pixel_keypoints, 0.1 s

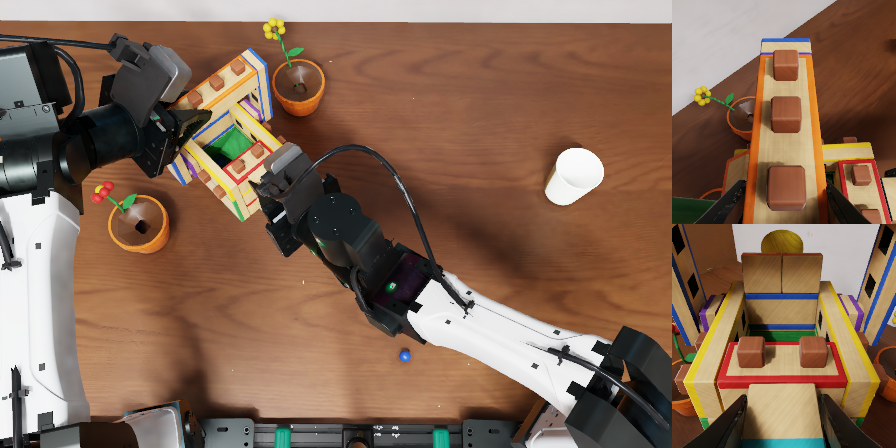R -89 -56 723, -66 -56 50, 73 -64 24, 32. L -167 -136 662, 61 -38 69, 68 70 -21, 31. Camera 901, 0 -34 -94

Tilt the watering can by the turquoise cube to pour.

R493527535424471543452438540 L271373497371342497361325489
